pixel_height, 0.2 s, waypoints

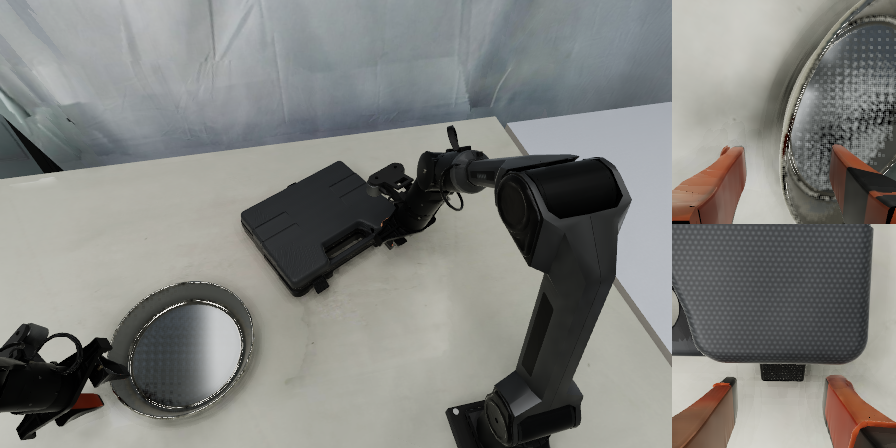R 136 675 508, -15 97 17, 79 1 62, 50. L -335 666 211, 36 88 31, 65 -47 60, 53. Camera 717, 1 78 62, 100 -2 0

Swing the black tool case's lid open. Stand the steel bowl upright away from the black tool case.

R397236033502501501499 L112388040500501501499
